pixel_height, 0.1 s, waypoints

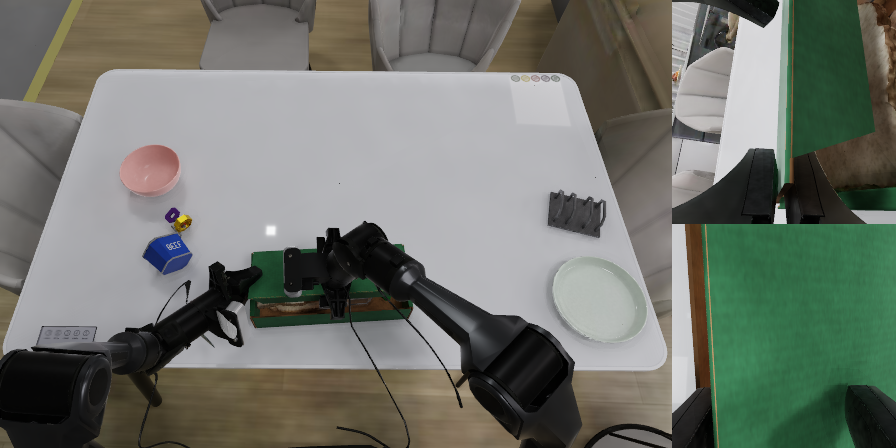R -15 795 326, -26 95 15, -6 -17 98, 59. L -144 799 336, 66 30 69, 2 91 -42, 2. Camera 896, 1 87 49, 100 -1 0

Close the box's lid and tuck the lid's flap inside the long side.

R325287097502499500499 L255282087500500500498
